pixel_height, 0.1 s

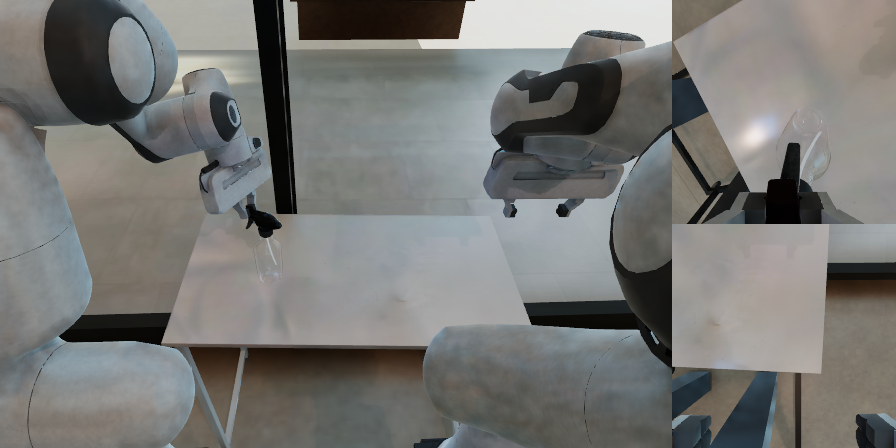R 343 479 545, -1 100 -3, 100 2 4, 78. L -180 611 688, 24 92 -32, 36 22 91, 15. Camera 814, 1 69 73, 100 -1 0

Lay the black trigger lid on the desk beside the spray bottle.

R537210336500500500500 L238183285501499501496
